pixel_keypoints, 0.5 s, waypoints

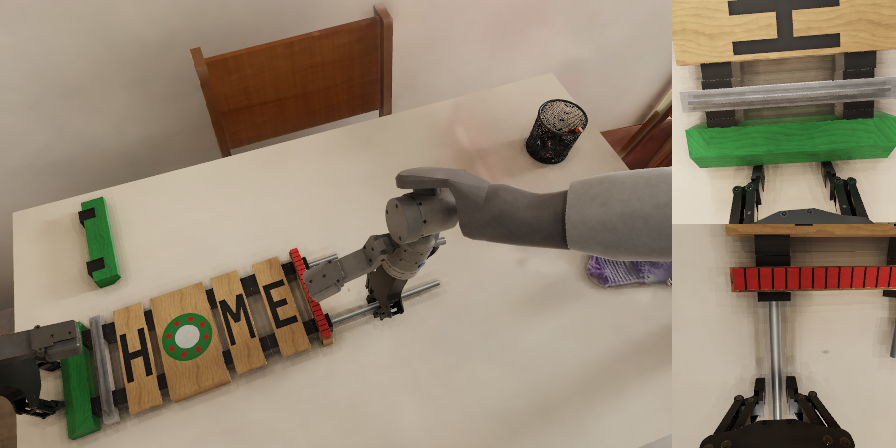R 65 133 851, -17 57 81, -36 -80 48, 20. L -425 243 783, 22 41 89, 36 81 -46, 55. Camera 811, 0 -53 -85

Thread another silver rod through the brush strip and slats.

R592550516574618516566592513 L156722500223779499217704501
